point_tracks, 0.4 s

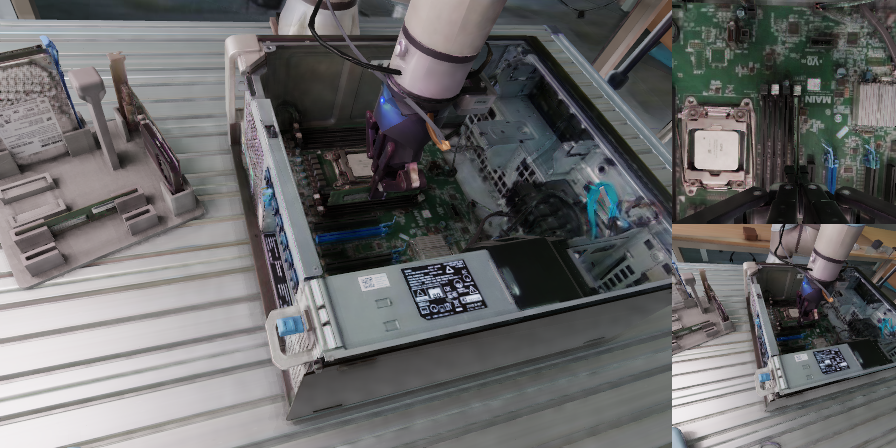R 55 -46 579, -18 57 80, 30 81 -51, 2. Camera 497, 18 -58 -80
0: (406.4, 117.8, 0.483)
1: (375.3, 182.2, 0.584)
2: (381.2, 195.2, 0.573)

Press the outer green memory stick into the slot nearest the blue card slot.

0: (404.7, 122.0, 0.488)
1: (374.4, 185.8, 0.589)
2: (379.6, 197.6, 0.578)
